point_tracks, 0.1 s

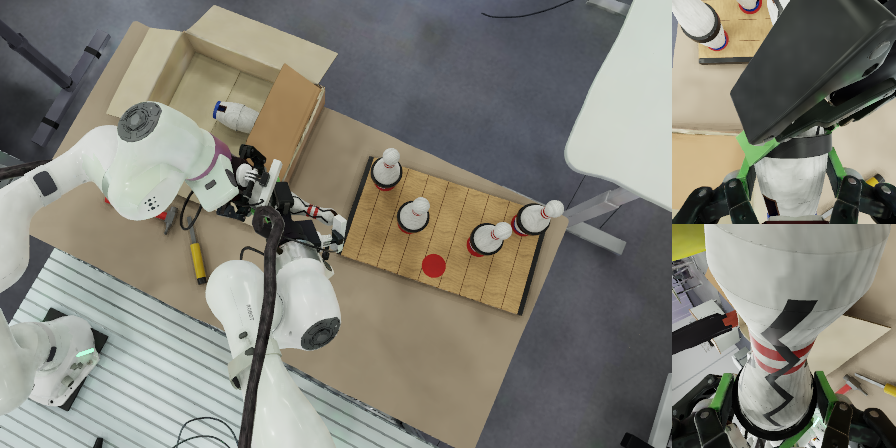R -129 -56 1065, -30 -67 68, -18 74 65, 72. L -149 -57 1069, 39 27 88, -31 94 -16, 65. Camera 1262, -1 -17 -99
0: (285.3, 237.4, 0.983)
1: (273.6, 177.7, 1.035)
2: (268.9, 213.3, 1.095)
10: (227.3, 174.3, 0.963)
11: (254.4, 215.5, 1.062)
12: (268.3, 176.1, 1.075)

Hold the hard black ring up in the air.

0: (284.7, 237.5, 0.983)
1: (271.8, 185.9, 1.048)
2: (269.2, 205.9, 1.081)
10: (217.0, 171.5, 0.964)
11: (248.5, 203.3, 1.067)
12: (255.8, 182.8, 1.073)
